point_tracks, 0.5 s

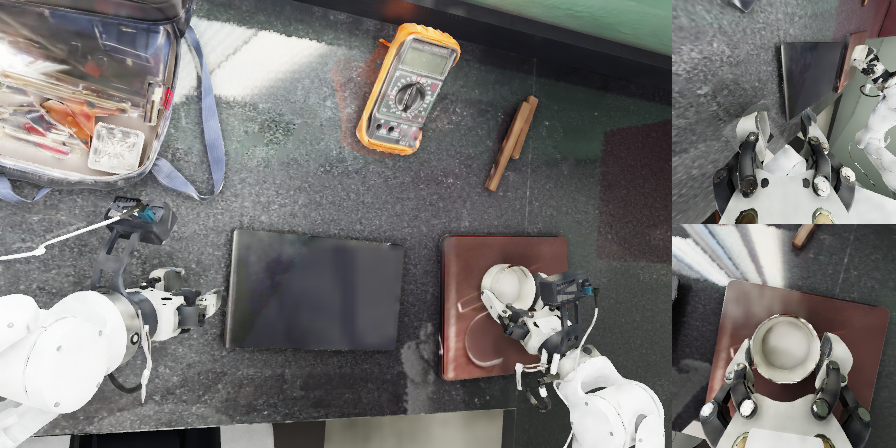R 270 99 1014, -43 -65 62, 89 -18 42, 87. L -165 84 769, 36 -11 93, 93 12 -35, 40. Camera 840, 42 0 -91
0: (557.2, 346.3, 0.939)
1: (480.9, 295.0, 0.991)
2: (534.4, 279.6, 1.036)
10: (130.9, 320.2, 0.658)
11: (219.1, 299.1, 0.759)
12: (175.7, 290.9, 0.780)

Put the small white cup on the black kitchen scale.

0: (557.2, 346.4, 0.937)
1: (487.8, 292.6, 0.994)
2: (528.1, 281.0, 1.028)
10: (131.1, 320.1, 0.658)
11: (218.7, 298.9, 0.759)
12: (176.0, 290.9, 0.780)
